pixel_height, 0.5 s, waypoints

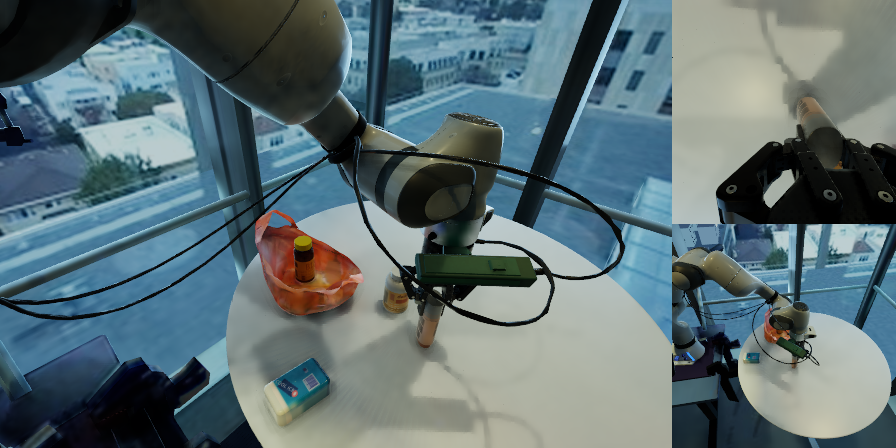R 176 458 421, -3 100 -1, -100 -3 2, 33. Camera 546, 0 55 84, 100 0 0

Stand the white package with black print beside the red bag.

R431309086501500497467
